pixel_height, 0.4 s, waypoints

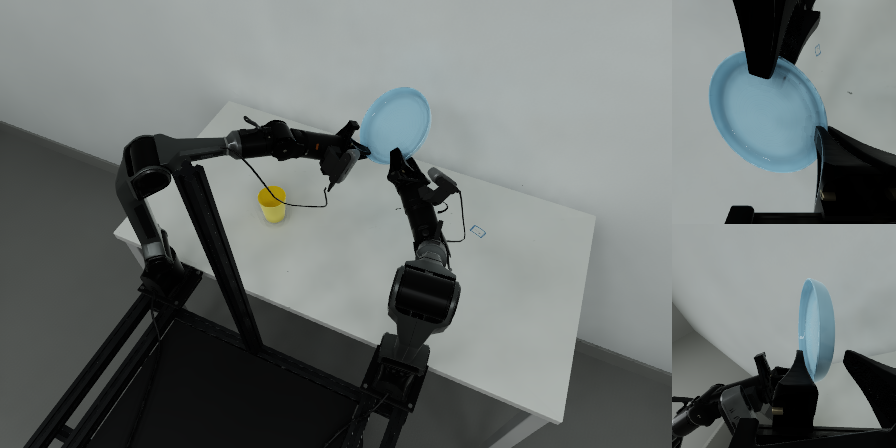R 145 762 722, -19 -17 97, 61 75 26, 54. L 62 793 772, 80 49 34, -46 87 -18, 3. Camera 1069, 0 81 58, 100 0 0

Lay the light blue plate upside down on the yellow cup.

R401146315502500500491 L364153276500500500497
